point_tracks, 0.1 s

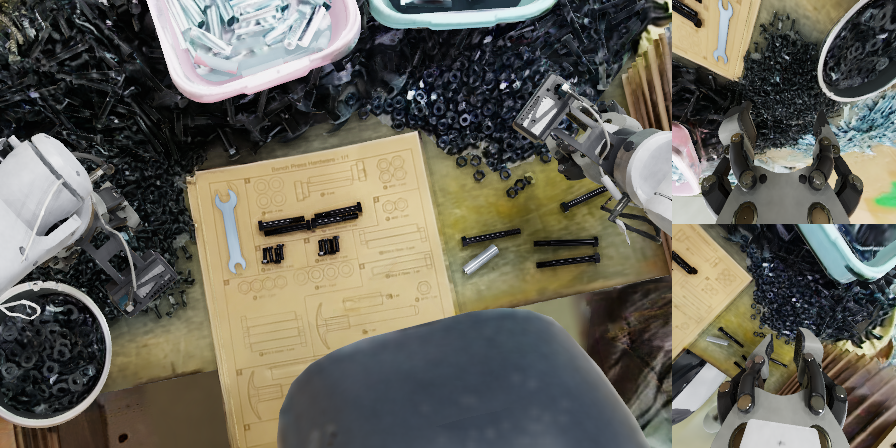R 263 -115 1107, -38 -34 86, 58 -81 -7, 29. L -281 15 1088, 0 16 99, -74 66 -11, 79. Camera 1242, 0 -16 -99
0: (625.2, 155.2, 1.005)
1: (546.9, 143.5, 1.109)
2: (571.8, 109.5, 1.106)
10: (63.7, 219.6, 0.969)
11: (59.9, 265.7, 1.082)
12: (126.1, 208.8, 1.093)

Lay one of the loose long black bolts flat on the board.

0: (633.4, 155.9, 1.015)
1: (559.1, 154.3, 1.124)
2: (577.9, 118.7, 1.121)
10: (63.5, 220.1, 0.970)
11: (60.3, 266.2, 1.083)
12: (126.4, 208.5, 1.093)
